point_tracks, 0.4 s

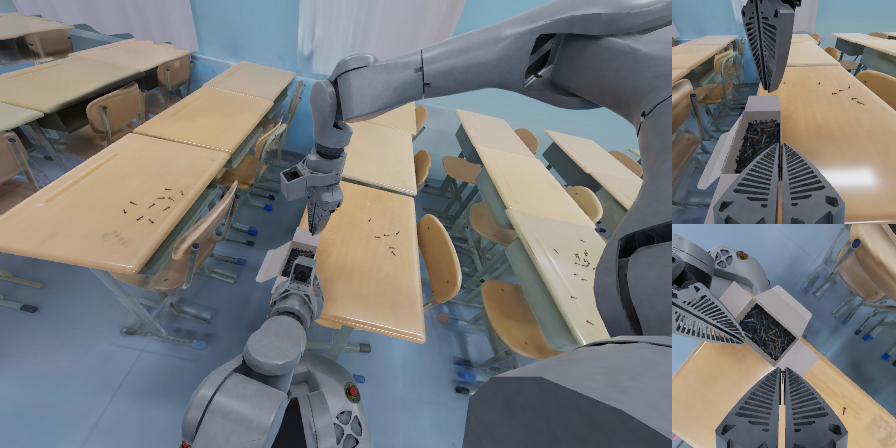R -58 16 666, -18 68 71, -51 -69 52, 5. L -69 129 639, 4 -16 99, 97 24 0, 2. Base. Head -18 48. Camera 613, 17 -68 -72
0: (320.4, 196.5, 0.580)
1: (316.6, 233.3, 0.659)
2: (312.3, 226.9, 0.672)
10: (300.8, 293.9, 0.520)
11: (313.4, 274.8, 0.639)
12: (305.1, 272.8, 0.639)
base: (0.000, 0.000, 0.000)
head: (-0.311, 0.833)

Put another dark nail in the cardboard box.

0: (302.1, 207.9, 0.574)
1: (299.4, 242.9, 0.654)
2: (298.0, 237.1, 0.666)
10: (300.6, 293.9, 0.520)
11: (313.0, 274.7, 0.639)
12: (305.5, 272.8, 0.639)
head: (-0.310, 0.831)
